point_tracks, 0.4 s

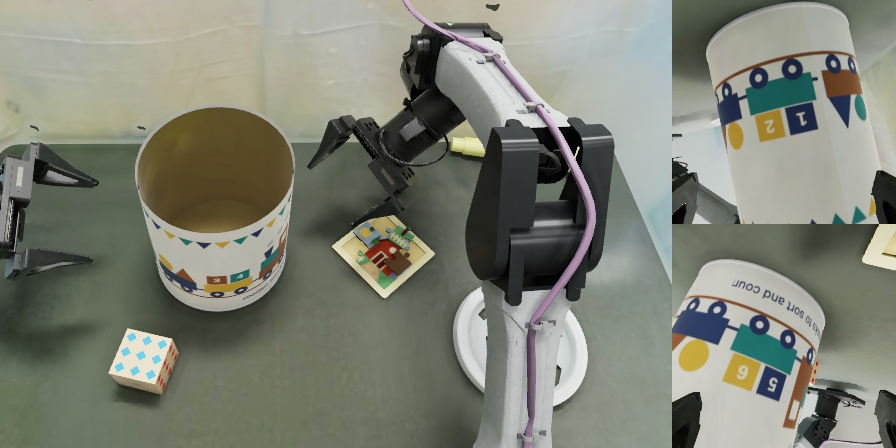R 3 -44 719, -73 56 39, 60 80 -2, 89. L -295 -5 639, 77 14 62, -7 -95 30, 89. Camera 713, 10 -51 -86
0: (409.8, 133.6, 0.672)
1: (313.0, 157.6, 0.720)
2: (363.2, 224.0, 0.718)
10: (-40.2, 202.7, 0.564)
11: (86.3, 176.7, 0.655)
12: (79.6, 265.4, 0.622)

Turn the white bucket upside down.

0: (410.4, 139.3, 0.683)
1: (313.8, 147.6, 0.732)
2: (344.6, 220.6, 0.705)
10: (-28.0, 219.2, 0.593)
11: (88.2, 182.2, 0.682)
12: (96.3, 258.5, 0.632)
